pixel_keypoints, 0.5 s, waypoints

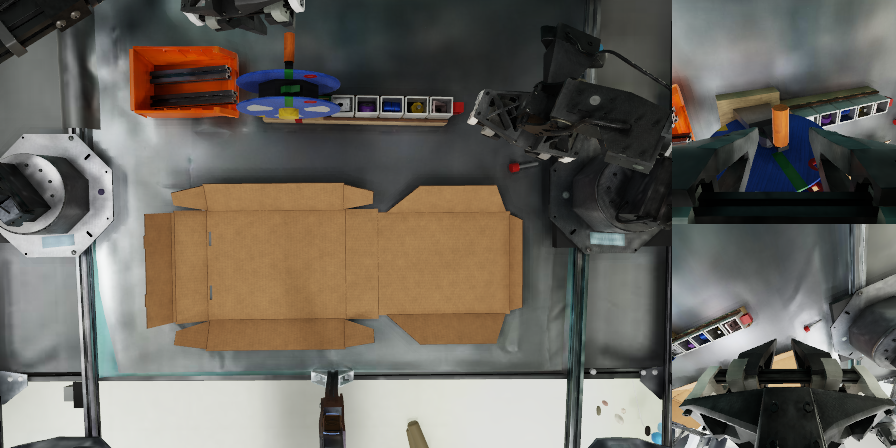R 259 -136 757, 0 -2 100, 92 38 1, 25. L -83 -268 665, 37 7 93, 93 3 -37, 37. Camera 864, 1 3 -100

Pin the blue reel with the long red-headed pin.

R699345497665342497670389498 L385143506457205505417213507
